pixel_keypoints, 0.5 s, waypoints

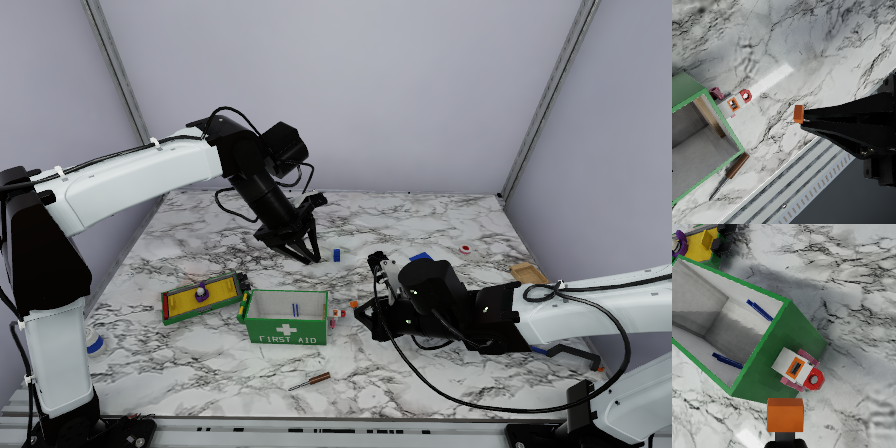R 47 168 615, -69 14 71, 72 3 69, 7. L -46 59 582, 51 76 41, 76 -18 -63, 22. Camera 643, 1 -76 -65

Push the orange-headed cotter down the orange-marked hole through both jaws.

R568621503504610475509605472 L439471503484549503468555491
